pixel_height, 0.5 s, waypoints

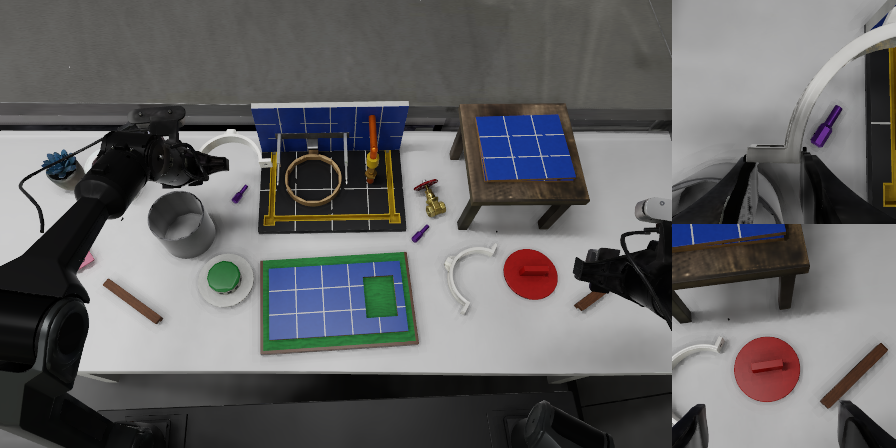R 359 568 208, 9 80 59, 99 0 -15, 57. L -249 704 423, 2 90 43, 100 -4 3, 21. Camera 849, 0 91 42, 100 0 0

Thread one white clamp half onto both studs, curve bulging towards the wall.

R619261281500500500501 L228190149489502491479
